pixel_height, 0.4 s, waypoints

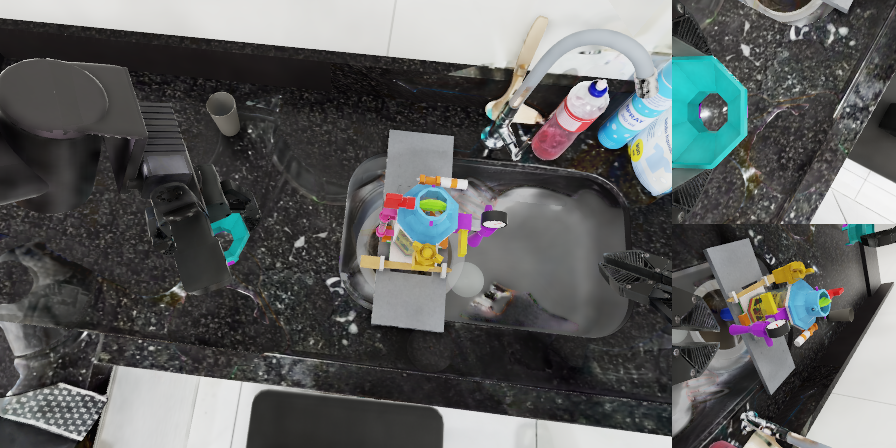R 379 674 156, -66 57 50, 60 -1 80, 10. L -169 687 200, 1 100 -5, -93 0 -37, 90. Camera 884, 0 95 31, 100 0 0

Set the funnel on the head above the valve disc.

R612267211500500500499 L320208263498499499485
